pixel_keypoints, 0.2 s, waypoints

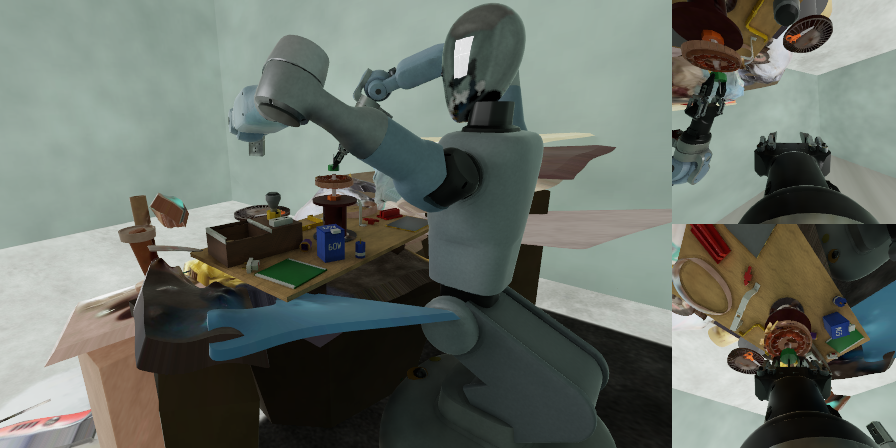R -6 -197 1269, -49 84 23, 6 29 -95, 39. L -194 -329 1179, 5 -29 96, -100 -9 2, 55. Camera 1052, -1 -96 -29

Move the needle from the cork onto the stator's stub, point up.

R516368501499414486499416515 L430346500426343500453346500
